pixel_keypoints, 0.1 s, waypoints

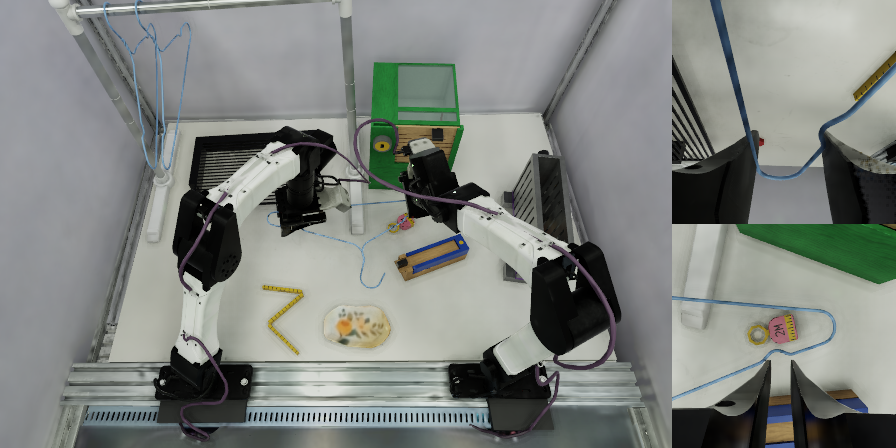R 176 -49 997, -14 -21 97, 97 -24 9, 13. L -116 -3 1013, -6 54 84, 21 83 -52, 51. Camera 980, -4 -50 -87

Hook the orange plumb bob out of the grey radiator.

R597485494573473496584469495 L449450498452505509450488488
